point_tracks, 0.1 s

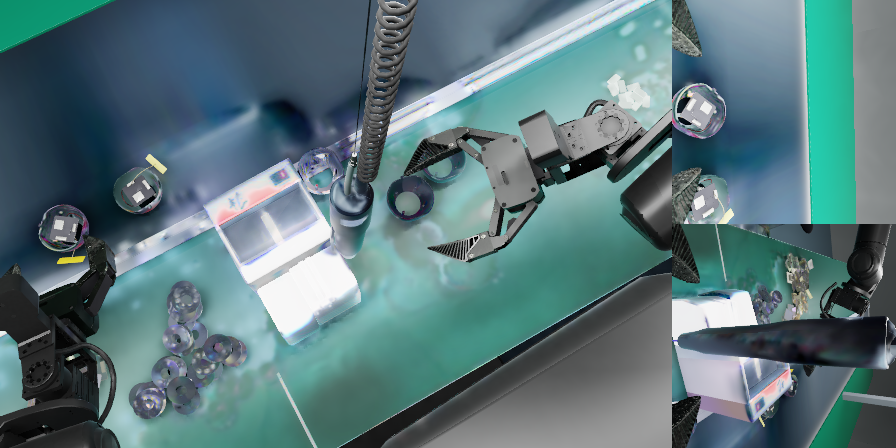R 84 -9 771, -86 34 37, -27 -93 23, 95. L -395 27 863, -36 -65 67, 91 -41 10, 94. Camera 948, 0 -23 -97
0: (496.4, 181.2, 0.727)
1: (417.7, 260.6, 0.758)
2: (390.1, 174.6, 0.784)
10: (57.1, 307.4, 0.782)
11: (90.6, 227.0, 0.868)
12: (12.3, 260.7, 0.857)

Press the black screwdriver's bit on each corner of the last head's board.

done
